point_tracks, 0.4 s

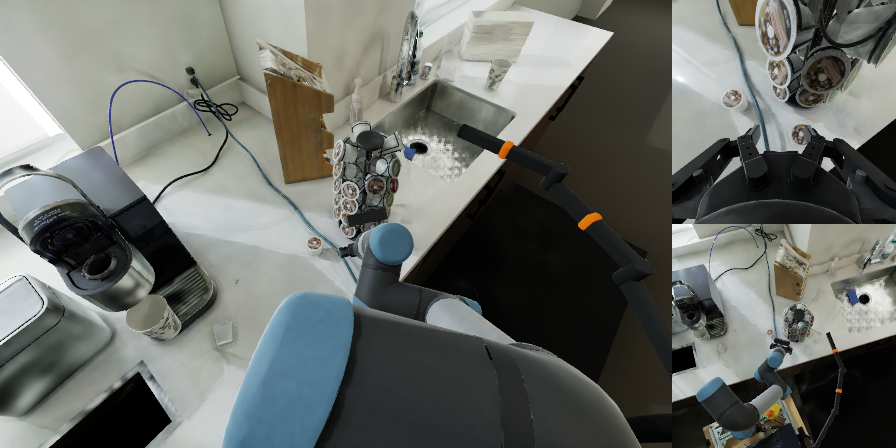R 64 66 839, -13 11 99, 97 -21 15, 68. Camera 817, 0 -58 -82
0: (370.5, 246.5, 0.721)
1: (344.1, 251.9, 0.833)
2: (375.3, 244.8, 0.846)

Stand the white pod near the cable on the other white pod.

0: (386.6, 253.7, 0.713)
1: (357.9, 258.1, 0.824)
2: (389.1, 250.9, 0.838)
